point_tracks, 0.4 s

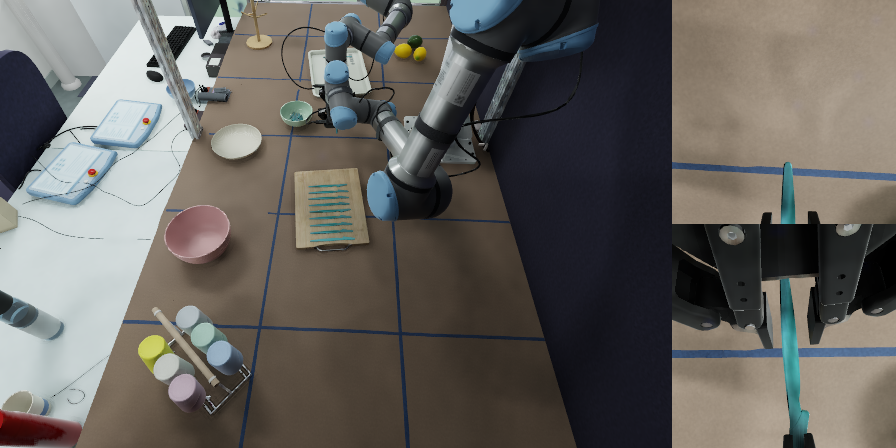R 0 -460 1412, 0 57 82, -100 -3 2, 10. L 1 -391 1363, -1 22 98, -100 2 -1, 27. Camera 994, 0 -57 -82
0: (335.9, 82.7, 1.313)
1: (339.6, 109.6, 1.411)
2: (332.2, 109.4, 1.412)
10: (336.4, 106.2, 1.246)
11: (330.1, 123.3, 1.363)
12: (342.2, 123.1, 1.363)

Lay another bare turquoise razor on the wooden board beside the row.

0: (335.8, 82.6, 1.313)
1: (338.3, 109.5, 1.411)
2: (333.4, 109.4, 1.412)
10: (336.6, 106.3, 1.249)
11: (330.6, 123.3, 1.366)
12: (342.0, 123.1, 1.366)
